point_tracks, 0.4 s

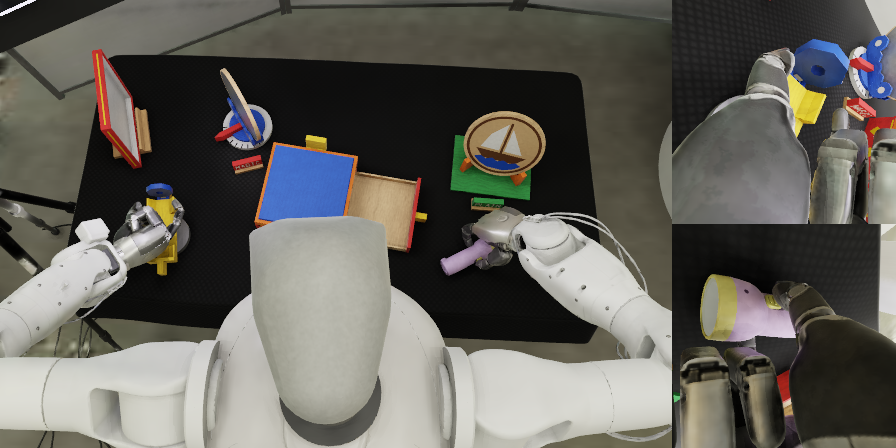R 306 65 1236, -9 49 87, 28 85 -45, 35, tips -44 -75 199, -42 -120 200, -22 -79 98, -2 -81 91, 17 -86 81. L -380 -43 1192, -8 -83 56, 100 -8 2, 63, tips -50 62 198, -50 136 198, -24 80 97, -4 80 92, 15 86 82. Camera 1218, 0 -31 -95
0: (495.3, 227.2, 1.132)
1: (472.0, 243.0, 1.248)
2: (481.7, 265.0, 1.224)
3: (-0.044, -0.075, 0.199)
4: (-0.042, -0.120, 0.200)
5: (-0.022, -0.079, 0.098)
6: (-0.002, -0.081, 0.091)
7: (0.017, -0.086, 0.081)
10: (148.4, 252.6, 1.126)
11: (174.3, 202.1, 1.193)
12: (134.6, 205.2, 1.192)
13: (-0.050, 0.062, 0.198)
14: (-0.050, 0.136, 0.198)
15: (-0.024, 0.080, 0.097)
16: (-0.004, 0.080, 0.092)
17: (0.015, 0.086, 0.082)

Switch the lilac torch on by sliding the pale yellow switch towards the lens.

0: (496.2, 225.7, 1.124)
1: (475.8, 248.7, 1.233)
2: (479.4, 256.8, 1.224)
4: (-0.043, -0.121, 0.200)
10: (152.2, 252.7, 1.123)
11: (179.9, 201.6, 1.188)
12: (138.1, 202.7, 1.184)
